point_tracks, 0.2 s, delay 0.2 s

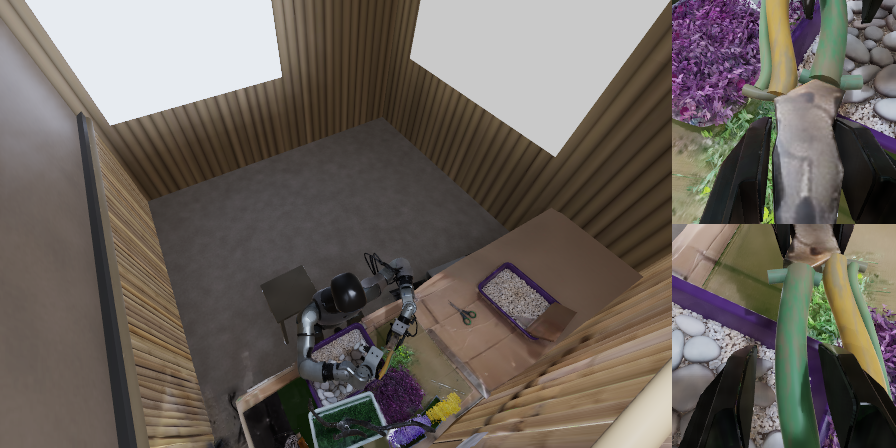R 159 537 1230, 46 -1 89, 80 44 -41, 33. L 227 498 1278, -45 89 -2, -84 -41 36, 33. Camera 1433, 0 -60 -80
0: (364.7, 373.2, 1.123)
1: (370.7, 355.9, 1.241)
2: (382.1, 364.2, 1.219)
10: (404.4, 319.2, 1.280)
11: (385.7, 342.0, 1.287)
12: (397.4, 349.1, 1.268)

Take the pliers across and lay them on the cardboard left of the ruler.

0: (357.4, 375.8, 1.099)
1: (367.2, 358.5, 1.213)
2: (378.0, 368.1, 1.188)
10: (405.3, 318.2, 1.278)
11: (393.2, 345.4, 1.276)
12: (402.9, 348.7, 1.267)
